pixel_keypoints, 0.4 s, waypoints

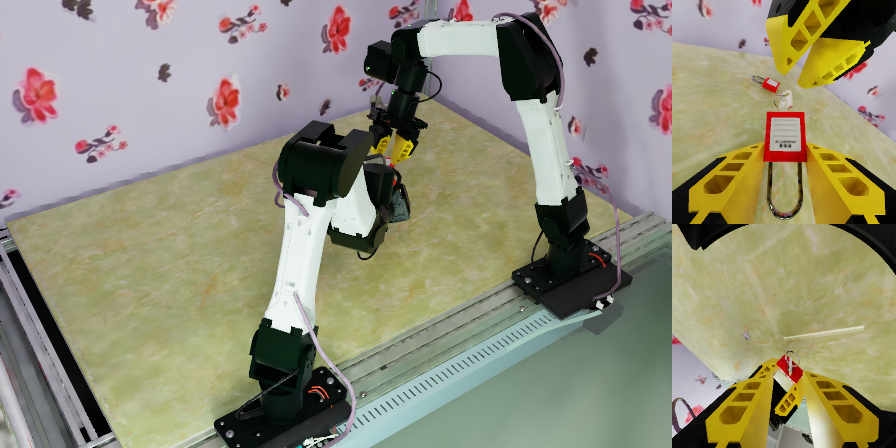R 102 -135 1482, -27 92 30, 91 14 38, 30. L 99 -53 1456, 23 -30 93, 93 -22 -30, 38. Camera 900, 0 -81 -59

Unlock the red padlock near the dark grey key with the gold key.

R569317500540399498565406499 L540488500555462504545465496
